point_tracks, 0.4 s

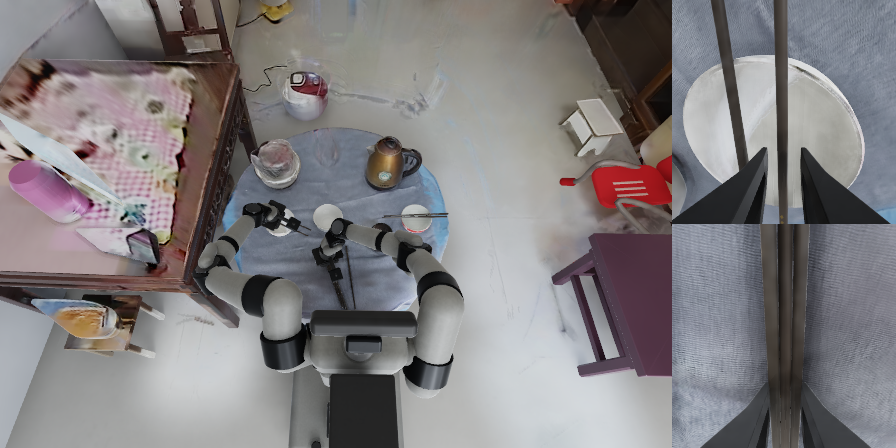R -30 148 1359, 0 48 88, -94 29 -16, 19. L -226 -7 1370, 5 29 96, -43 87 -24, 20. Camera 1279, 0 -48 -88
0: (327.5, 249.7, 1.253)
1: (333.0, 261.2, 1.362)
2: (323.4, 264.4, 1.356)
10: (270.0, 212.1, 1.255)
11: (274.8, 226.6, 1.365)
12: (279.6, 217.5, 1.375)

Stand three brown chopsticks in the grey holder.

0: (327.6, 248.2, 1.244)
1: (330.7, 260.7, 1.351)
2: (325.7, 262.3, 1.347)
10: (269.8, 211.5, 1.252)
11: (274.5, 226.2, 1.362)
12: (279.4, 217.0, 1.372)
